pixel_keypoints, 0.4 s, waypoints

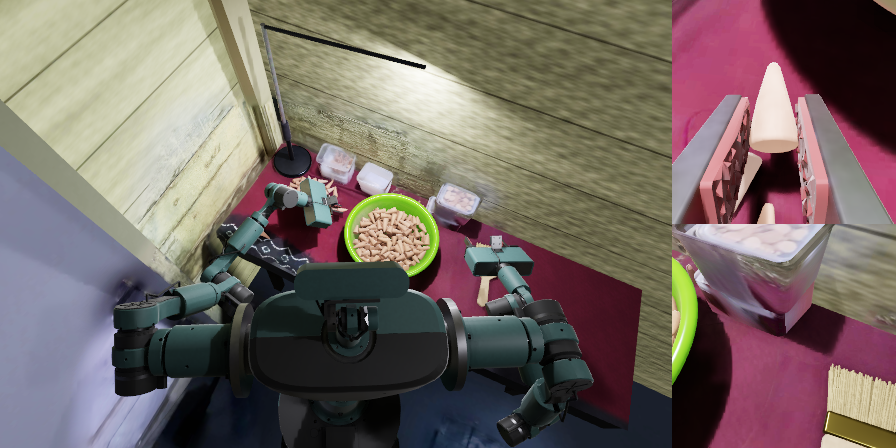R 426 50 1158, -4 -46 89, 100 -1 4, 86. L 8 -48 1361, 68 16 71, 19 90 -38, 15. Camera 1237, 1 -45 -89

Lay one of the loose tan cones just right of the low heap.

L481456504508473501507464497
